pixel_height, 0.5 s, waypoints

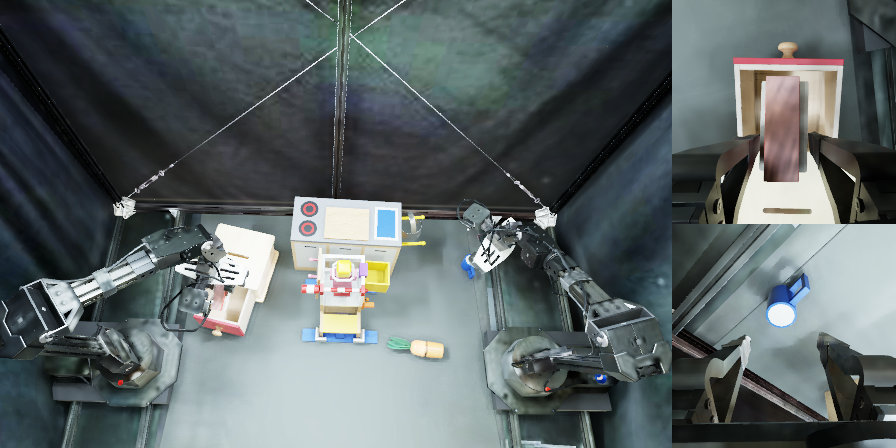R 390 1145 479, -18 96 20, -69 2 -72, 56. L -241 1086 366, -2 99 -16, -97 1 22, 37. Camera 1245, 2 90 44, 100 -2 0

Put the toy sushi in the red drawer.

R476258076498502501501 L221289155499500501463
